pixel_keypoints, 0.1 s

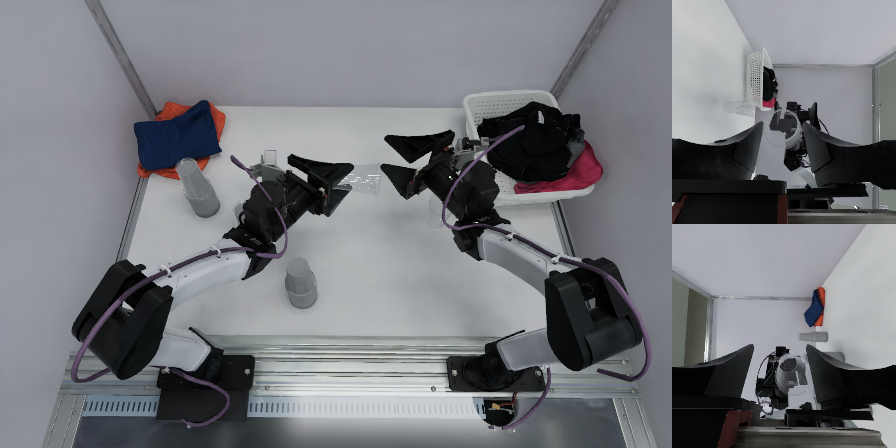R 114 -141 840, -59 -70 40, 1 49 87, 88. L 18 -91 836, 60 -66 46, 9 -51 -85, 59. Camera 951, 0 -48 -88

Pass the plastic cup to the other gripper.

R594460507556375505551427509 L472488495509409492507441488
